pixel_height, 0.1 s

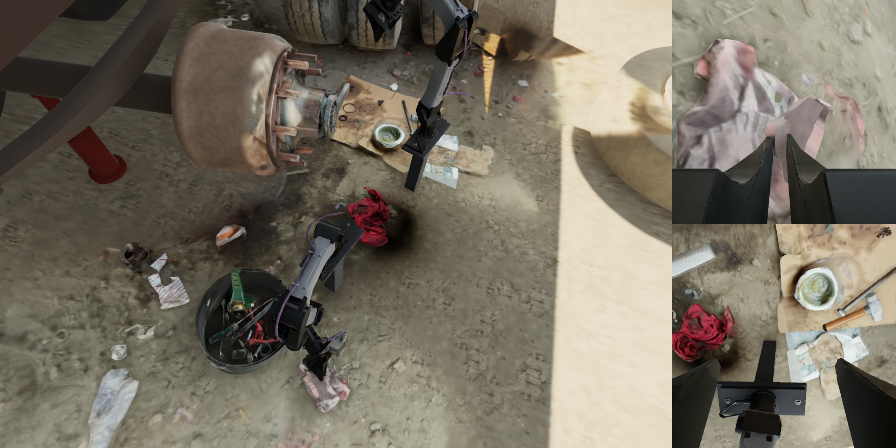R 165 745 1235, -37 89 27, 58 -1 82, 87. L -44 1298 182, 52 43 -74, -42 -63 -66, 10. Camera 1387, 0 86 51, 100 0 0

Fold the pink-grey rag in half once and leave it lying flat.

R383031642500500500500 L332379086493487508499
